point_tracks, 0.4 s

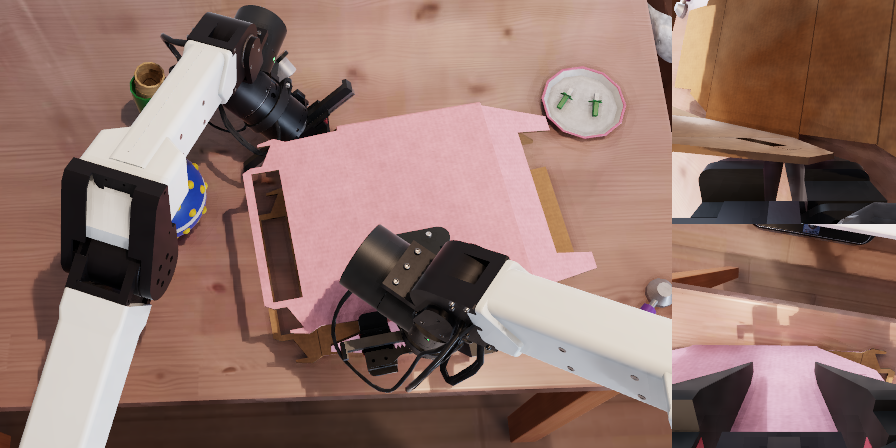R 89 125 825, 0 29 96, -98 18 -6, 55. L 5 -72 976, 67 48 56, -74 51 44, 0. Camera 885, 0 -39 -92
0: (435.7, 324.7, 0.710)
1: (456.8, 337.5, 0.827)
2: (386.1, 351.5, 0.823)
10: (269.7, 110.4, 0.909)
11: (333.7, 169.8, 0.981)
12: (345.8, 161.0, 0.972)

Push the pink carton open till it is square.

0: (434.5, 325.6, 0.712)
1: (456.1, 342.3, 0.828)
2: (384.6, 356.7, 0.822)
10: (269.6, 110.4, 0.909)
11: (333.7, 169.7, 0.981)
12: (345.7, 160.9, 0.972)
